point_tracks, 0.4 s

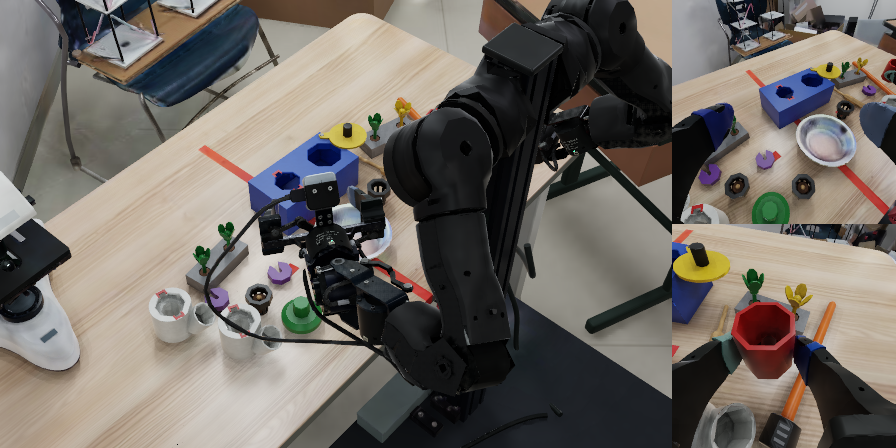R 180 -174 1536, -73 -20 65, 59 -66 46, 38. L -32 -37 1224, -19 -58 79, 98 -16 12, 100. Camera 1126, 0 -67 -74
0: (495.2, 134.2, 1.458)
1: (428.7, 135.4, 1.523)
2: (446.2, 115.5, 1.549)
10: (328.9, 249.6, 1.129)
11: (354.7, 191.2, 1.231)
12: (271.0, 204.9, 1.217)

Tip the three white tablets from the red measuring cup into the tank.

0: (469.0, 120.7, 1.453)
1: (404.7, 124.2, 1.517)
2: (408.9, 116.1, 1.526)
